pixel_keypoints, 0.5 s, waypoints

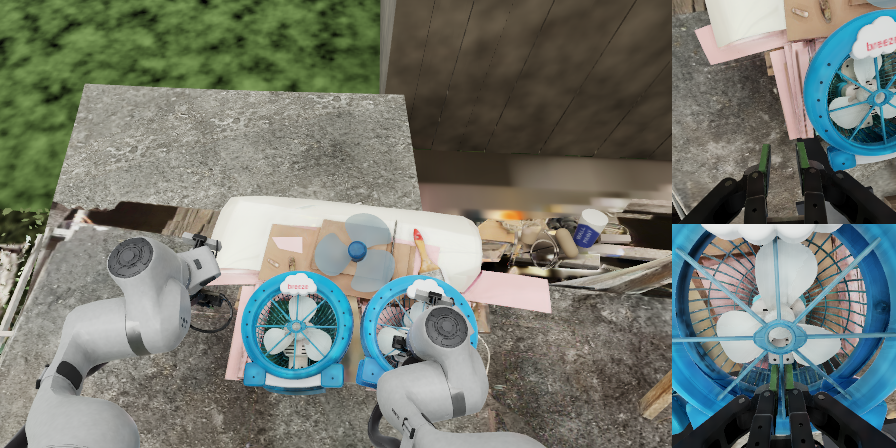R 190 300 1006, 3 39 92, 97 20 -12, 5. L -294 173 960, 4 36 93, 97 20 -12, 26. Camera 1209, 0 -49 -87

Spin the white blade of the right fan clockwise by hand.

R584684512573692510580694511 L350597502381619501359611502
